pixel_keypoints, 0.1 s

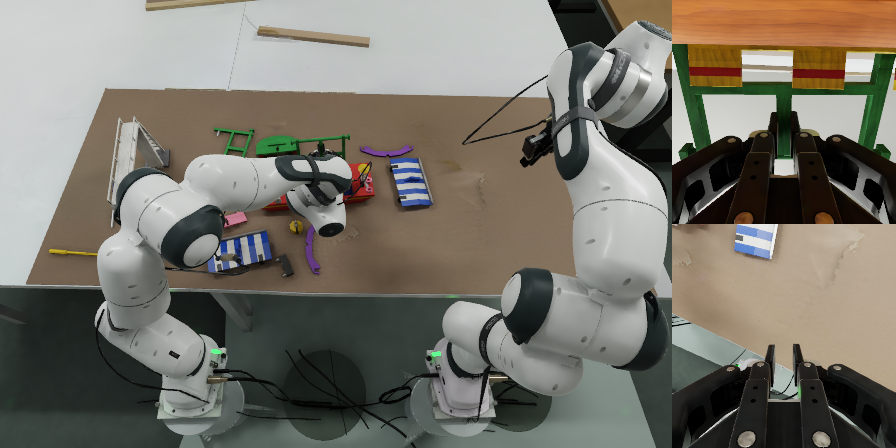R 460 -151 961, -21 50 84, 90 -23 37, 19. L -47 -238 1269, -10 -74 66, -99 9 -4, 12. Camera 1126, 2 -46 -89

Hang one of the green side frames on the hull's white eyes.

R726353500686408501696404499 L484422499478388502484387503
